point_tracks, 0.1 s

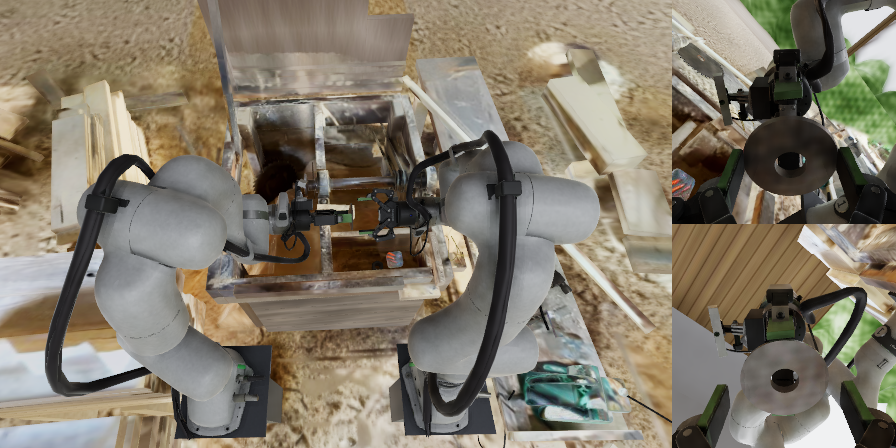R 62 -23 1049, -100 6 -3, 5 98 18, 91. L 39 -23 1047, 100 -5 3, 4 16 -99, 78. Camera 1224, -1 -50 -86
0: (398.8, 213.8, 1.053)
1: (356.6, 197.0, 1.039)
2: (358.2, 234.9, 1.058)
10: (307.8, 218.0, 1.044)
11: (350.9, 218.5, 0.999)
12: (348.4, 213.6, 1.095)

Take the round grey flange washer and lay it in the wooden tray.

0: (396.4, 214.0, 1.051)
1: (354.2, 197.3, 1.037)
2: (355.9, 235.2, 1.057)
10: (307.9, 218.1, 1.044)
11: (350.4, 217.5, 1.019)
12: (348.9, 214.6, 1.075)
